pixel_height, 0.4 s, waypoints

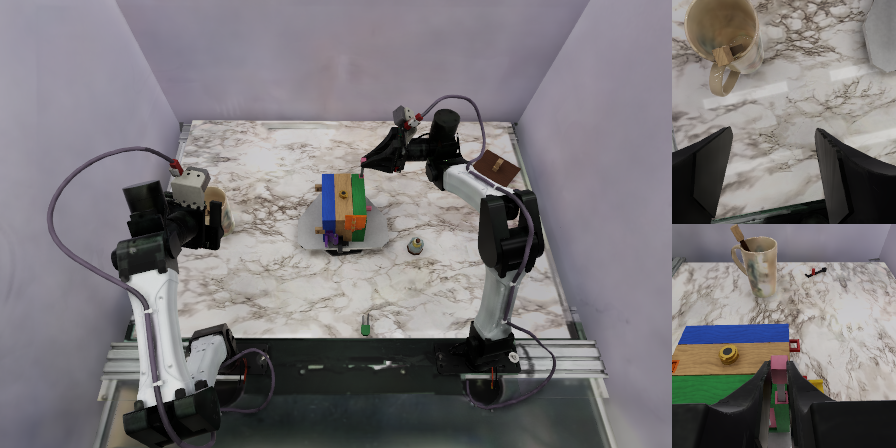R 80 727 598, -100 1 -2, -3 0 100, 12. L -280 711 395, 13 66 74, 98 1 -19, 67. Camera 951, 1 87 50, 100 -1 0

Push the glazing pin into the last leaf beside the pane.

R366163211500500500488 L205227241500500500501
